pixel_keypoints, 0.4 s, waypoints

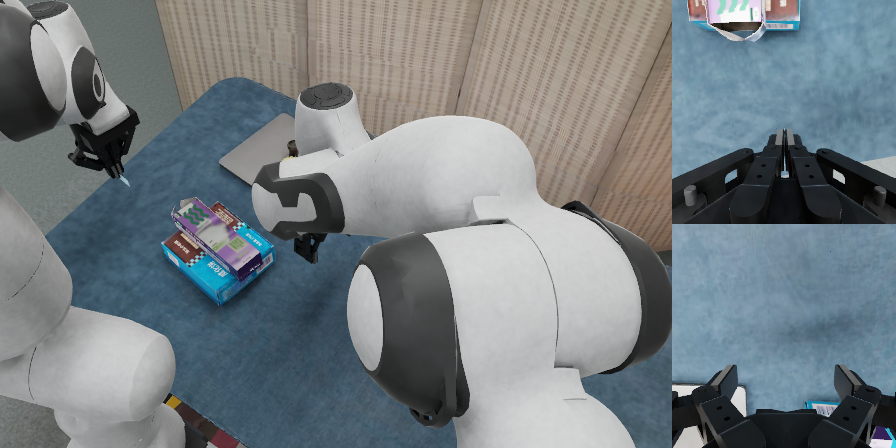R -13 30 1012, 0 60 80, -63 62 -47, 85. L -411 -102 1080, 1 61 79, -67 59 -45, 1. Camera 943, 0 -61 -79

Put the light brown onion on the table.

R606499465605528474574595465 L259346500276422501284414499
